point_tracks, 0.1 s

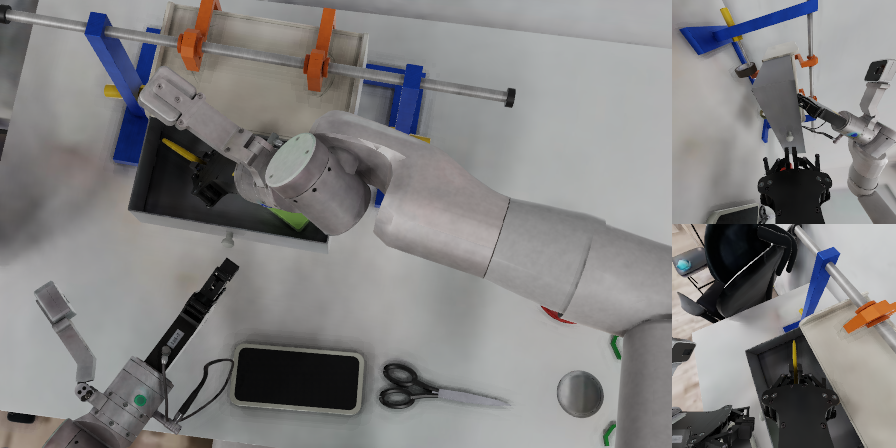R -151 -69 990, -54 -14 83, 54 -81 22, 7. L -124 53 981, 56 -78 29, 17 -23 -96, 6. Camera 1100, 0 -26 -97
0: (252.2, 173.3, 0.891)
1: (197.0, 173.2, 0.987)
2: (210.5, 154.3, 0.993)
10: (161.9, 358.3, 0.947)
11: (227.6, 269.1, 0.969)
12: (226.4, 273.1, 0.994)

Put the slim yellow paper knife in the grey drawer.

0: (254.3, 181.8, 0.916)
1: (202.2, 179.0, 1.014)
2: (211.9, 165.4, 1.018)
10: (161.9, 358.5, 0.947)
11: (227.6, 269.3, 0.969)
12: (226.5, 273.2, 0.993)
